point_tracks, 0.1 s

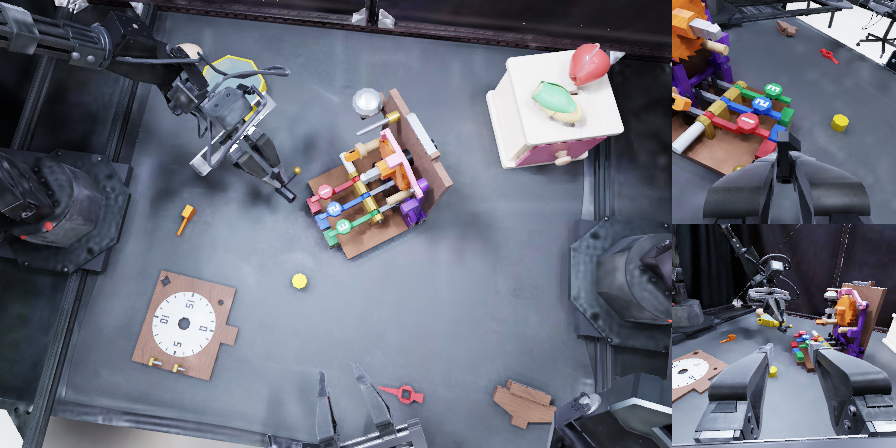R 5 189 537, -30 -95 10, 95 -31 -4, 35. L -90 -69 663, 67 69 29, -64 73 -25, 5. Camera 718, -1 -23 -97
0: (369.7, 471.9, 0.525)
1: (319.1, 381.7, 0.538)
2: (360.6, 368.8, 0.536)
10: (219.7, 120.2, 0.629)
11: (272.1, 184.9, 0.660)
12: (283.2, 173.4, 0.667)

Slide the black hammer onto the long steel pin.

0: (369.7, 472.0, 0.525)
1: (319.4, 381.6, 0.538)
2: (360.3, 368.9, 0.536)
10: (210.3, 132.2, 0.617)
11: (265.1, 197.0, 0.640)
12: (274.6, 187.7, 0.643)
